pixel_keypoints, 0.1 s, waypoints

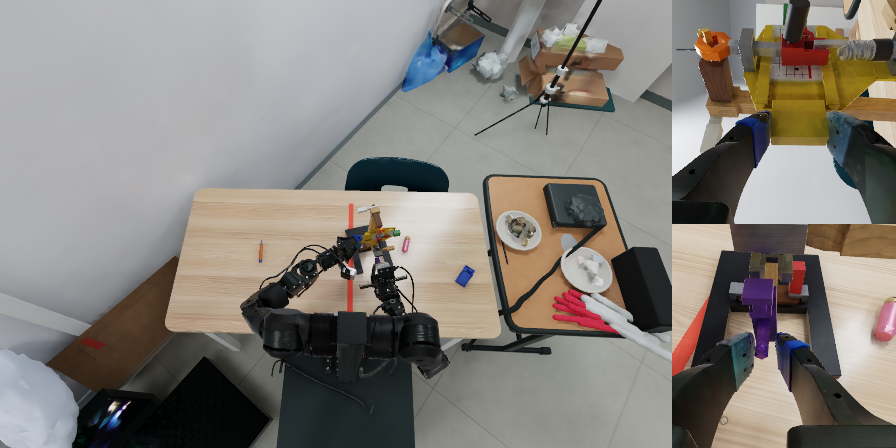R 150 147 1325, -17 -64 75, 98 -21 4, 13. L 81 54 1213, 85 -47 24, 2 48 87, 34. Camera 1328, 0 -46 -89

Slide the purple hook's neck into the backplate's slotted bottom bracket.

R551596504539559503544557503 L494551499524527488525522512
